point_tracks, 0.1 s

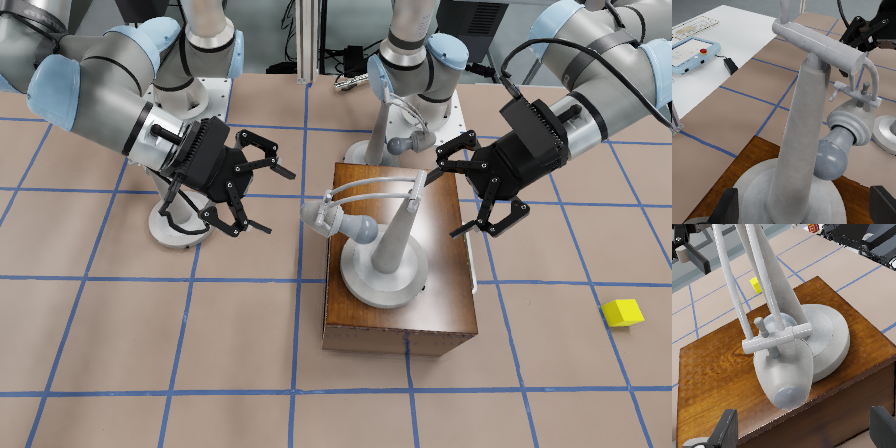R -84 -30 572, 77 41 50, -37 91 -17, 88. L 145 -20 541, -79 52 32, -41 -84 35, 87. Camera 825, 7 -50 -87
0: (209.8, 167.3, 0.512)
1: (295.7, 173.7, 0.581)
2: (268.0, 236.5, 0.563)
10: (511.3, 163.4, 0.503)
11: (416.5, 181.1, 0.560)
12: (453.6, 241.6, 0.523)

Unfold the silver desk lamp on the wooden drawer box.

0: (211.7, 168.5, 0.515)
1: (297.6, 173.5, 0.582)
2: (271.7, 236.7, 0.561)
10: (510.5, 165.3, 0.505)
11: (415.7, 182.0, 0.560)
12: (452.5, 242.6, 0.519)
